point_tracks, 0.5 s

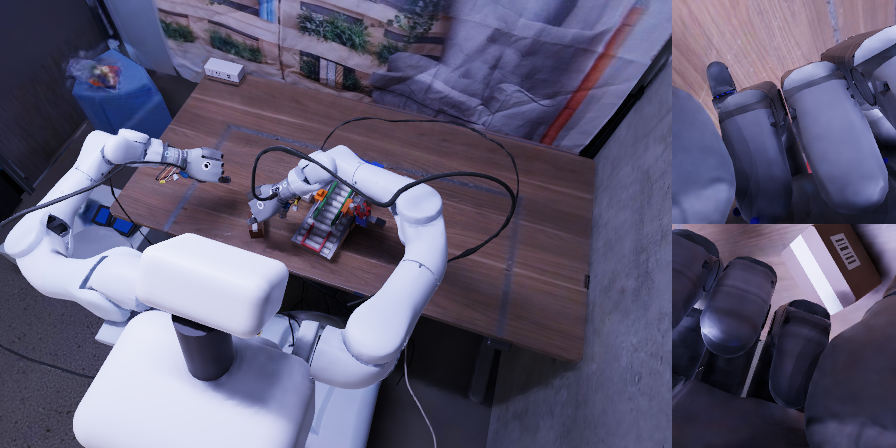R -198 -29 1319, -6 2 100, 99 -12 6, 69, tips -59 -125 242, -56 -209 241, -19 -136 143, 4 -133 146, 21 -137 140. L -363 -142 1363, -6 -20 98, 99 -11 4, 50, tips -86 135 218, -86 197 218, -35 142 113, -14 142 110, 7 145 107. Camera 1221, 0 -51 -86
0: (264.2, 212.3, 1.199)
1: (252.9, 215.7, 1.316)
2: (283.4, 212.2, 1.322)
3: (-0.059, -0.125, 0.242)
4: (-0.056, -0.209, 0.241)
5: (-0.019, -0.136, 0.143)
6: (0.004, -0.133, 0.146)
7: (0.021, -0.137, 0.140)
10: (206.9, 181.1, 1.245)
11: (227.2, 175.5, 1.364)
12: (203.7, 177.9, 1.361)
13: (-0.086, 0.135, 0.218)
14: (-0.086, 0.197, 0.218)
15: (-0.035, 0.142, 0.113)
16: (-0.014, 0.142, 0.110)
17: (0.007, 0.145, 0.107)

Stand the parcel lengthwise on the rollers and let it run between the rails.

0: (255.1, 218.2, 1.229)
1: (246.6, 220.7, 1.346)
2: (272.7, 218.0, 1.352)
3: (-0.058, -0.129, 0.242)
4: (-0.054, -0.204, 0.242)
5: (-0.019, -0.135, 0.144)
10: (206.9, 181.1, 1.245)
11: (227.7, 175.4, 1.364)
12: (203.2, 178.0, 1.361)
13: (-0.086, 0.136, 0.217)
14: (-0.085, 0.197, 0.218)
15: (-0.035, 0.142, 0.114)
